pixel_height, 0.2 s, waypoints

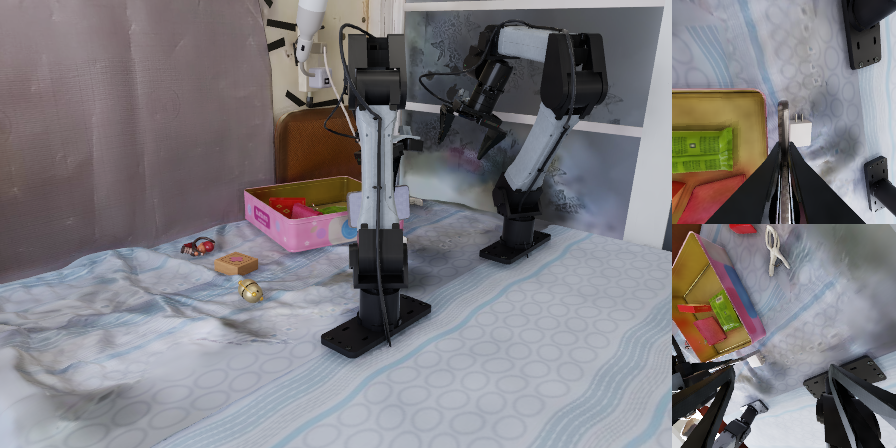R 280 259 1266, -37 93 6, 93 37 6, 98. L 112 330 1178, 29 96 -3, 49 -18 -85, 9. Camera 455, 0 33 94, 100 0 0

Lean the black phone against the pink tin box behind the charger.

R461146197500500500501 L388192114500499500491
